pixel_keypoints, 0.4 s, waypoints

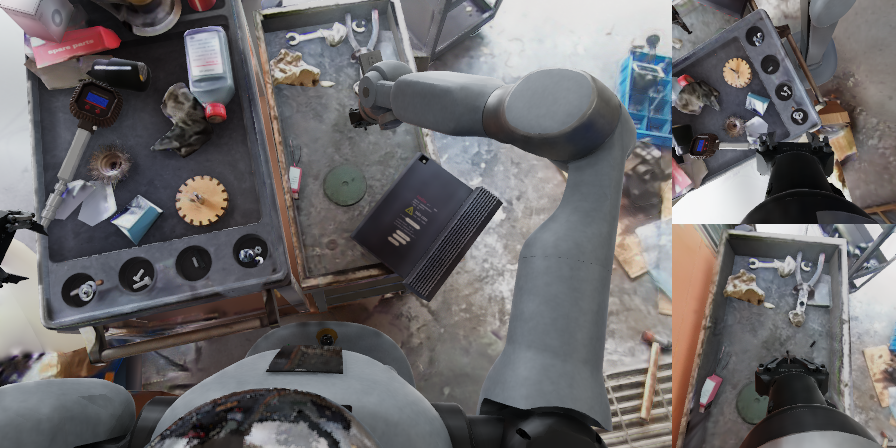R 67 -232 1105, -7 -1 100, 97 -23 6, 4. L -474 50 750, 0 25 97, -28 93 -24, 70. Camera 868, 0 -25 -97

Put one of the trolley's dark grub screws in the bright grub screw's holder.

R536335499525354500533351499 L149523500188590499215506501
